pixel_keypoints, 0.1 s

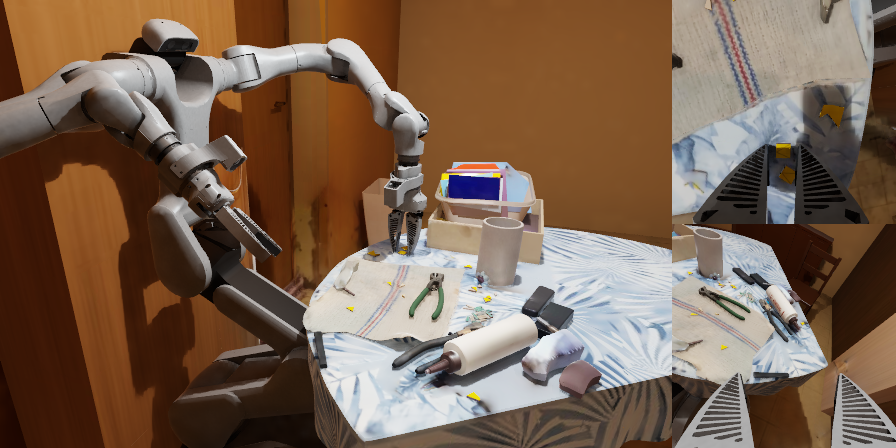R -117 50 794, 71 70 -2, -2 0 -100, 119. L 186 68 1257, 0 94 35, -83 -19 53, 37. Camera 510, 0 -94 -34

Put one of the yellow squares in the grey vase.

L569476500558534499575540502
